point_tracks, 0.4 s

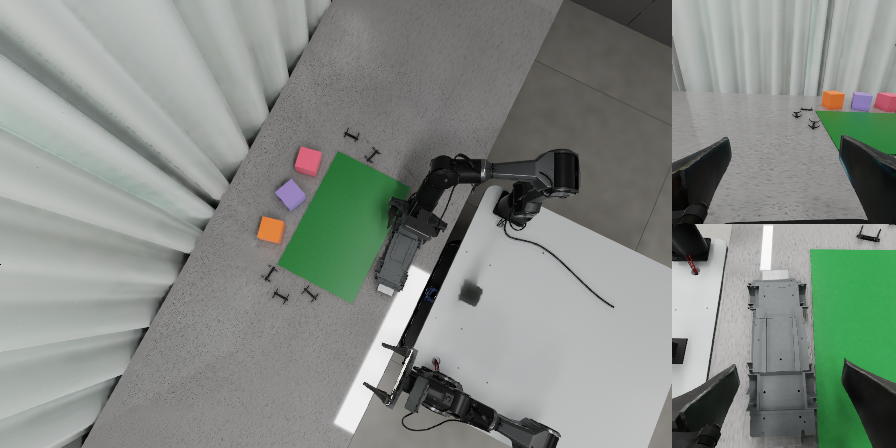R 188 21 1256, -28 64 71, -90 -43 3, 95. L 102 357 1194, -91 -42 6, 42 -90 11, 99. Camera 1327, 1 -15 -99
0: (425.7, 201.6, 1.171)
1: (426.5, 241.4, 1.255)
2: (387.2, 222.8, 1.258)
10: (419.9, 386.6, 1.186)
11: (386.1, 343.7, 1.201)
12: (366.5, 387.8, 1.187)

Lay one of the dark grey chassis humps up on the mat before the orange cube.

0: (428.3, 202.2, 1.165)
1: (430.4, 242.5, 1.247)
2: (390.8, 225.1, 1.253)
10: (419.9, 386.6, 1.186)
11: (386.1, 343.7, 1.201)
12: (366.5, 387.7, 1.187)
